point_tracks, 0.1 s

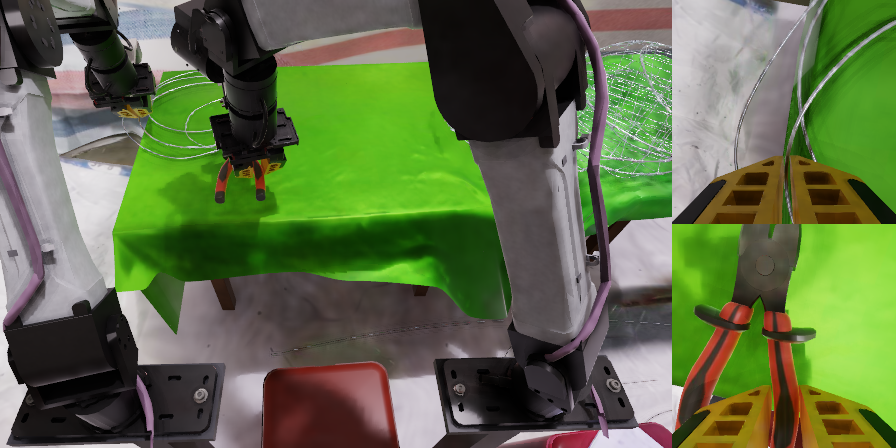R -116 -81 594, -13 47 87, 94 -23 27, 16. L -359 -204 733, -12 33 94, 97 -18 19, 3. Camera 473, 3 -63 -78
0: (253.1, 109.8, 0.489)
1: (244.8, 170.8, 0.589)
2: (268.9, 166.0, 0.599)
10: (110.9, 64.6, 0.620)
11: (144.4, 110.2, 0.735)
12: (130.7, 111.9, 0.731)

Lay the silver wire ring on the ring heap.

0: (248.3, 123.7, 0.512)
1: (249.2, 176.2, 0.617)
2: (262.1, 173.5, 0.622)
10: (111.0, 61.2, 0.621)
11: (144.9, 104.8, 0.736)
12: (133.3, 106.3, 0.733)
